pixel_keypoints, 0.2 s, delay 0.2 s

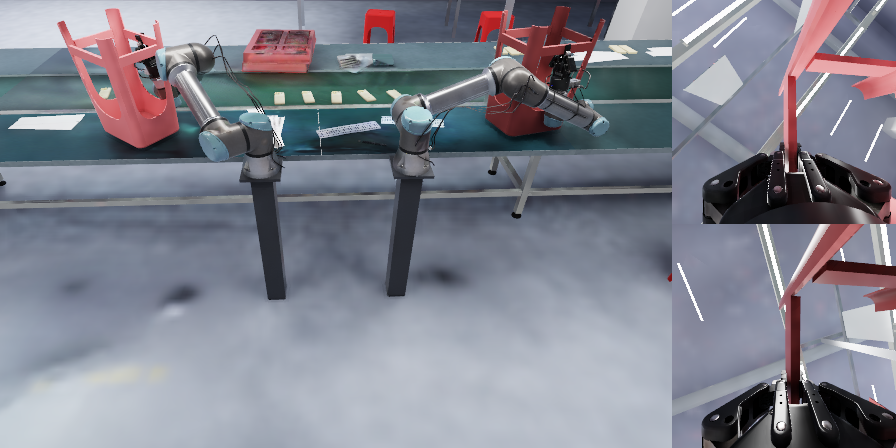R 913 -702 1770, -10 -84 -54, -29 -49 82, 18. L -818 -783 1865, -21 -73 -65, -58 63 -52, 18. Camera 1745, 0 -77 -64

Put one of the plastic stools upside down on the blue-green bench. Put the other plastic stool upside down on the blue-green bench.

R724285499730239502726238494 L321264504307224507310222502
